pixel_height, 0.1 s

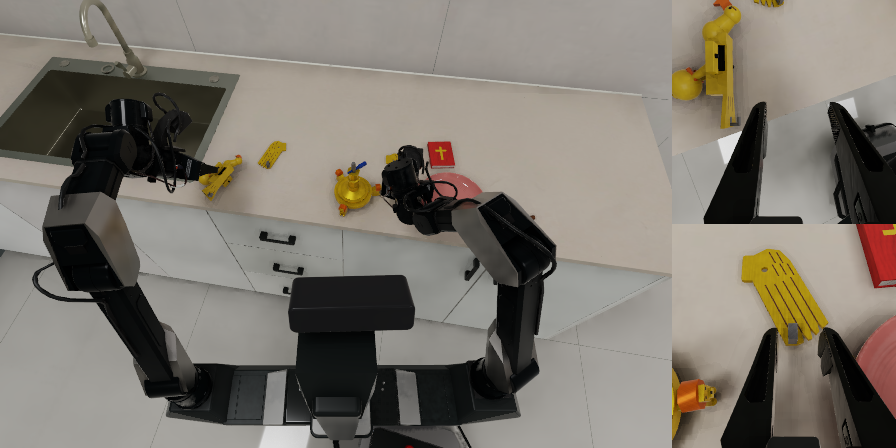R 155 751 568, 9 50 86, 99 -1 -10, 24. L -299 637 516, 46 74 48, 85 -21 -49, 41. Camera 798, -2 87 50, 100 2 0

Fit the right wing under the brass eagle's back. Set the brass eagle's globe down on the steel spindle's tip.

L204166137493500500501
